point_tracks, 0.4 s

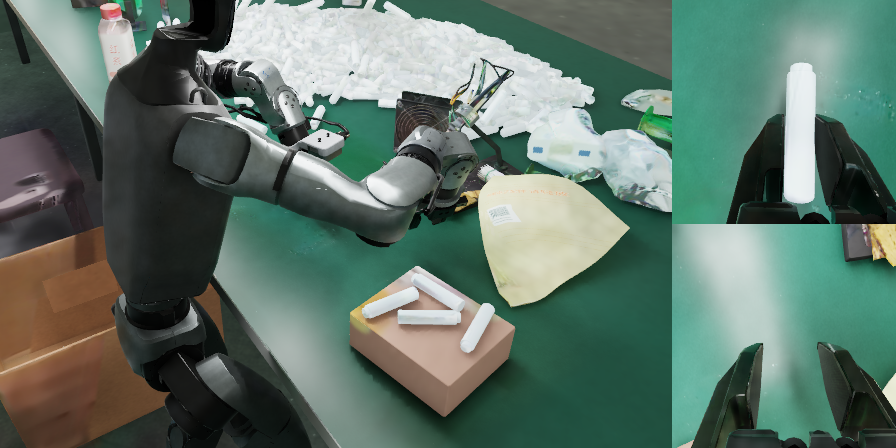R 137 -1 1021, -12 51 85, 96 -17 23, 35. L -22 -39 1099, 40 89 19, -69 43 -58, 17. Camera 693, 0 -79 -61
0: (443.8, 179.7, 0.919)
1: (407.5, 226.4, 1.015)
2: (440.2, 220.3, 1.027)
10: (293.0, 134.8, 1.076)
11: (315.0, 205.5, 1.088)
12: (330.5, 196.2, 1.110)

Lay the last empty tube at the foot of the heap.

0: (443.8, 179.7, 0.919)
1: (407.1, 226.4, 1.014)
2: (440.6, 220.2, 1.028)
10: (292.2, 132.7, 1.075)
11: (316.0, 202.5, 1.089)
12: (328.5, 195.0, 1.107)
